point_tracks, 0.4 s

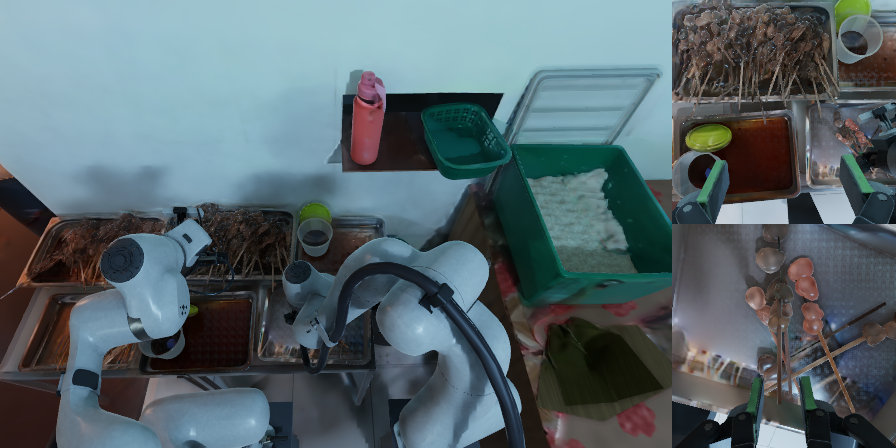R -92 315 1184, 1 57 82, 93 -30 20, 34. L -328 86 900, 0 9 100, 100 -2 0, 91. Camera 1277, 0 -56 -83
0: (305.0, 306.6, 1.086)
1: (299.9, 323.9, 1.179)
2: (315.6, 318.0, 1.190)
10: (183.0, 259.3, 0.781)
11: (225.8, 258.4, 0.900)
12: (181.0, 259.3, 0.900)

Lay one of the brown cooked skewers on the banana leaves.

0: (304.1, 306.1, 1.087)
1: (299.0, 322.8, 1.180)
2: (314.7, 317.0, 1.191)
